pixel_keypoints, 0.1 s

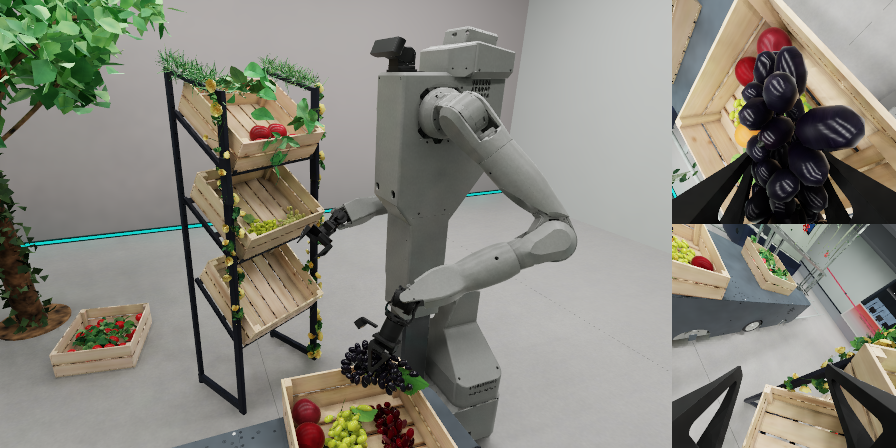R -112 98 1587, -56 56 -60, -73 -68 5, 89. L 110 407 1162, -43 90 7, 38 11 92, 57. Camera 1466, 0 -94 -34

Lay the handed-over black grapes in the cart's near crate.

R481498488473542501451510498 L555654500539704494533711506
